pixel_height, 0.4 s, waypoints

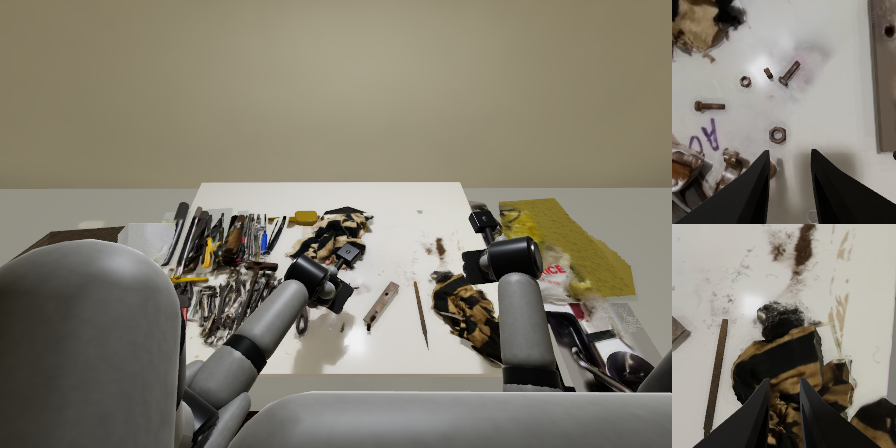R 296 597 444, -7 84 53, 99 0 13, 18. L 4 688 432, 29 89 36, 79 -1 -62, 26. Base. Camera 738, 0 71 70, 100 0 0

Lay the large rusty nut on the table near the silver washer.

R470269141500500500501 L338296050500500500501 B512500500
